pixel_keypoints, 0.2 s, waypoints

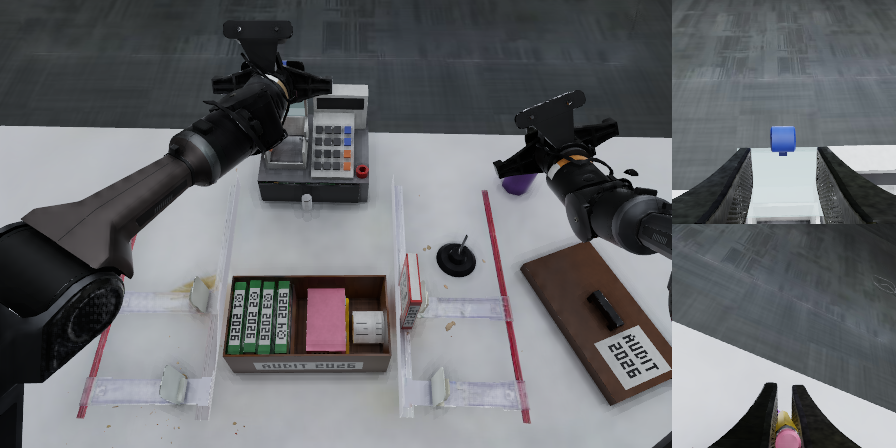R 302 -139 710, 2 -49 87, 91 -35 -22, 7. L -84 -226 699, 3 -51 86, 100 2 -2, 34. Camera 692, 0 -54 -84

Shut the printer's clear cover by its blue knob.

R721367505688342509701334511 L435299523462269519430268519
